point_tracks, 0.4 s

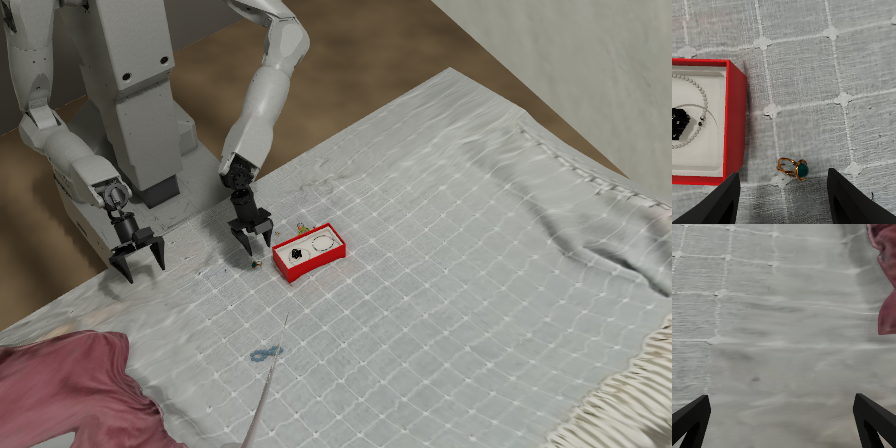R -486 125 2145, 40 92 3, -77 36 -53, 89. L -206 63 2230, 25 88 41, -85 40 -35, 53. Base. Camera 1817, 0 -66 -75
0: (127.4, 229.7, 2.141)
1: (165.1, 264.4, 2.174)
2: (127.3, 280.9, 2.116)
10: (245.7, 207.7, 2.180)
11: (246.7, 253.2, 2.217)
12: (270.7, 241.9, 2.242)
base: (0.000, 0.000, 0.000)

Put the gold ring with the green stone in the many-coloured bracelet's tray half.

0: (127.3, 229.8, 2.141)
1: (165.1, 264.5, 2.174)
2: (127.3, 280.9, 2.116)
10: (245.1, 211.1, 2.195)
11: (245.9, 256.2, 2.233)
12: (270.0, 244.8, 2.258)
